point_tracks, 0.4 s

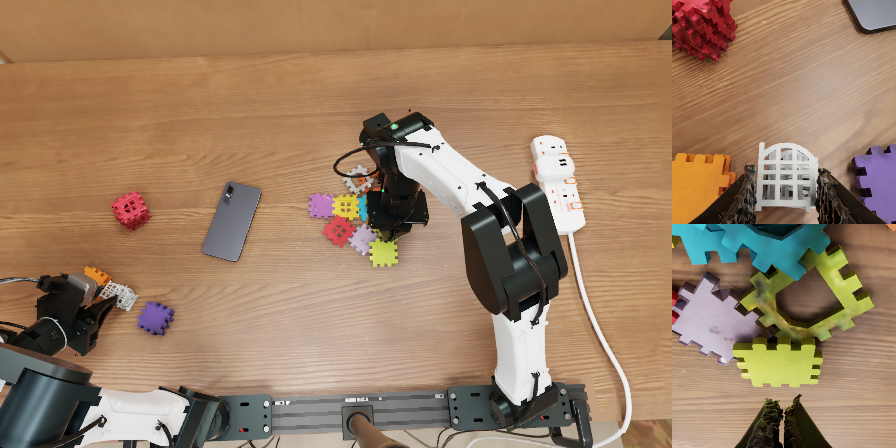R 97 21 891, -3 62 78, 100 1 3, 0. L -407 129 844, 36 -40 84, 87 47 -15, 27. Camera 908, -1 -33 -94
0: (397.0, 191.5, 0.797)
1: (383.2, 235.2, 0.891)
2: (394.0, 235.2, 0.892)
10: (43.0, 338.4, 0.743)
11: (113.7, 304.1, 0.841)
12: (92.4, 290.9, 0.848)

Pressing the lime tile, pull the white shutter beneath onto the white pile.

10: (50.1, 339.8, 0.758)
11: (118.0, 305.4, 0.856)
12: (99.8, 294.1, 0.863)
